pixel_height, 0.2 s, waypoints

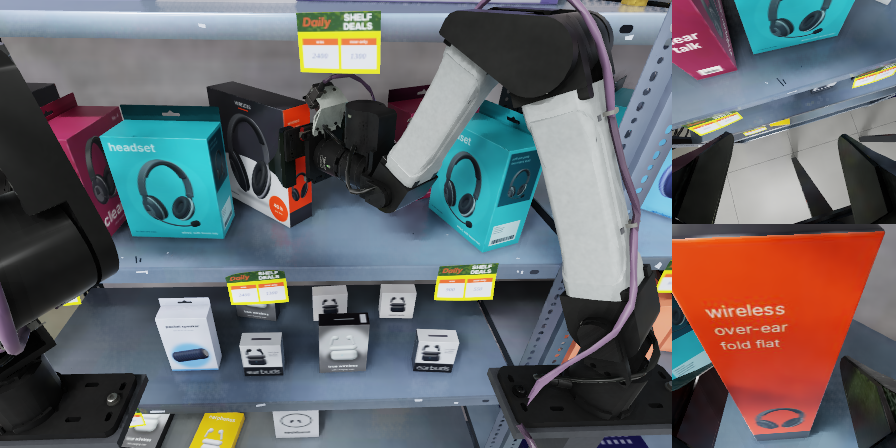R -75 294 671, -69 0 72, 72 0 69, 87. L -359 224 414, 23 51 83, 96 0 -27, 86. Camera 424, 1 55 84, 100 -1 0

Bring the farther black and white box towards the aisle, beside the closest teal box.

R286156127495494495501 L032187201500500500501
